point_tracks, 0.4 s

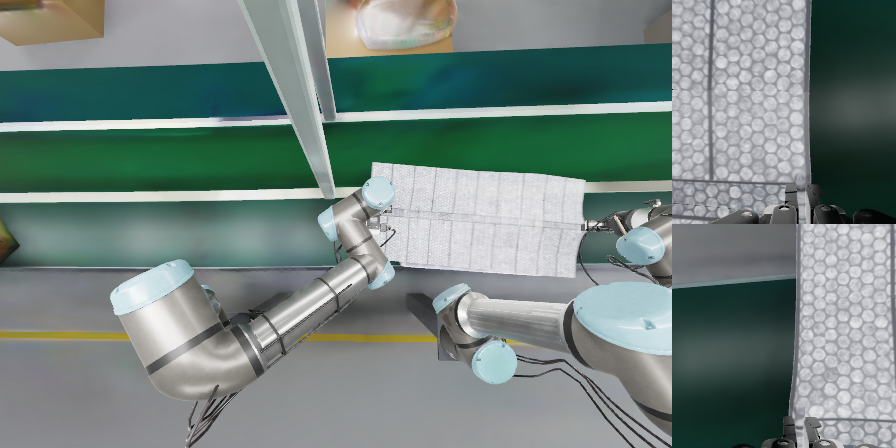R 825 12 876, 5 9 99, -100 -7 6, 9. L 115 -44 914, 5 9 99, -100 -6 5, 9. Camera 985, -5 -9 -99
0: (624.8, 224.4, 0.757)
1: (591.9, 228.1, 0.875)
2: (582.8, 227.4, 0.877)
10: (372.5, 205.5, 0.795)
11: (365.2, 210.9, 0.915)
12: (373.6, 211.4, 0.914)

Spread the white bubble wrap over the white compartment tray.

0: (624.3, 224.7, 0.758)
1: (590.0, 228.3, 0.877)
2: (583.6, 227.8, 0.878)
10: (372.2, 205.6, 0.798)
11: (366.1, 211.0, 0.918)
12: (372.0, 211.4, 0.917)
